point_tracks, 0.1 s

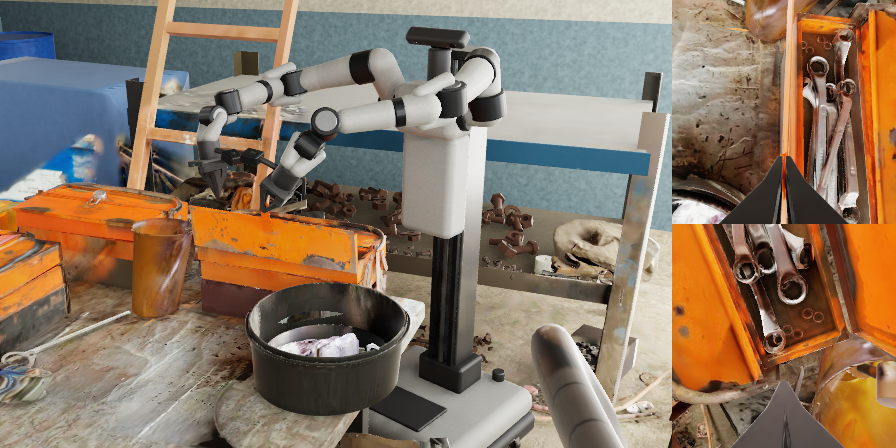R -299 -78 1931, 14 97 21, -68 25 -69, 0. L -164 -37 1761, -50 64 58, 38 -44 81, 2. Camera 887, 0 -94 -34
0: (208.8, 145.9, 1.906)
1: (220.3, 192.2, 1.938)
2: (214.0, 194.0, 1.924)
10: (288.9, 172.3, 1.691)
11: (266.8, 205.9, 1.770)
12: (262.4, 210.0, 1.752)

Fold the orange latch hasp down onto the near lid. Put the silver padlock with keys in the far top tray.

0: (212.0, 150.8, 1.879)
1: (223.0, 197.3, 1.916)
2: (217.2, 199.3, 1.901)
10: (289.4, 172.9, 1.693)
11: (267.2, 206.5, 1.772)
12: (263.2, 210.2, 1.756)
